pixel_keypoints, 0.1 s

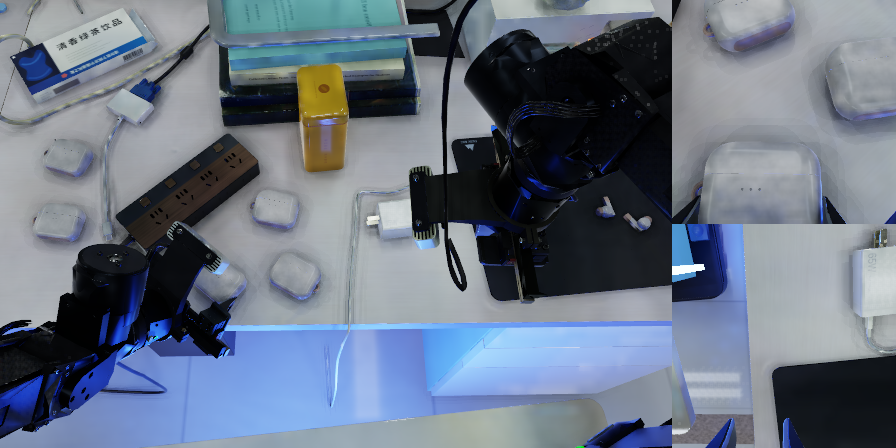R 152 20 567, -10 45 89, -1 -89 45, 24. L -155 80 702, 44 -18 88, 77 57 -27, 59. Camera 688, 3 -44 -90

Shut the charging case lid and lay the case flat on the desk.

R699438501651556502647503499 L306644507389610512367581497
